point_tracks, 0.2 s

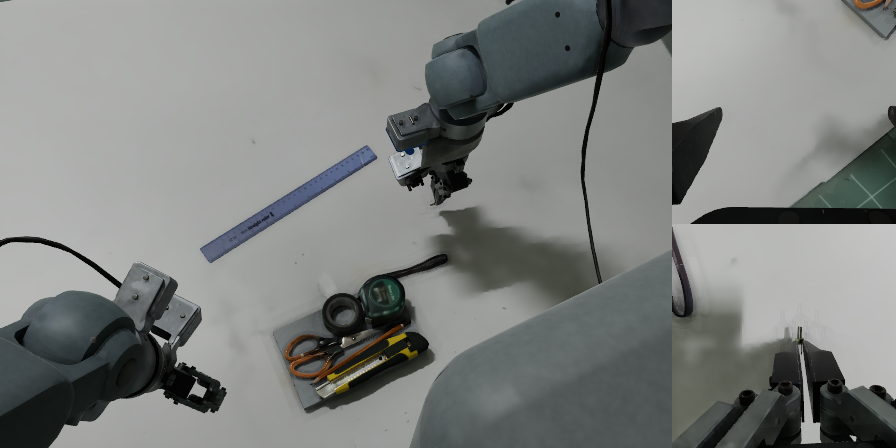R 154 -37 1258, 0 47 88, -35 -83 44, 5. L -180 180 982, 12 26 96, 89 39 -21, 101. Camera 1124, 0 -47 -88
0: (447.7, 156.4, 1.152)
1: (441.9, 206.4, 1.253)
2: (435.3, 193.0, 1.264)
10: (148.6, 368.2, 0.867)
11: (227.1, 400.0, 0.969)
12: (139.3, 355.4, 0.995)

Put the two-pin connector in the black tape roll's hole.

0: (439.0, 154.9, 1.110)
1: (432.8, 205.6, 1.212)
2: (427.4, 194.5, 1.220)
10: (148.7, 368.3, 0.867)
11: (227.3, 400.2, 0.969)
12: (139.3, 355.3, 0.995)
